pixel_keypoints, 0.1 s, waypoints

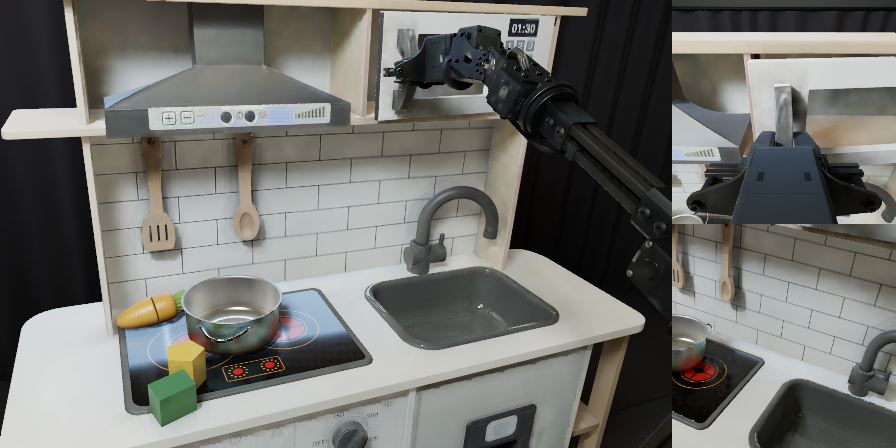R 86 -172 639, -39 -22 89, 92 -11 38, 14. Camera 396, 4 -93 -37

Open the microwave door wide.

R706284412618288432633287425
